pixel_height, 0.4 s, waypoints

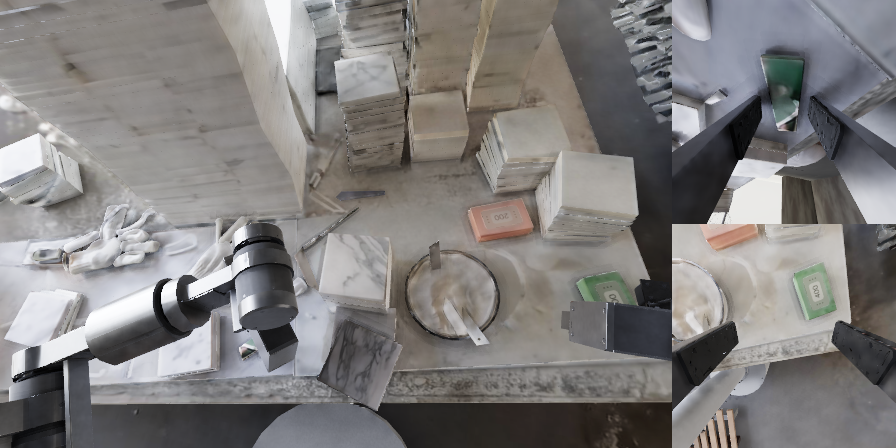R 276 554 100, 4 97 26, 98 1 -18, 94. L -240 683 118, -30 94 -17, 51 0 -86, 45. Camera 696, -13 89 44, 99 15 0

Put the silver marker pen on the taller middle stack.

L247332041500501500499
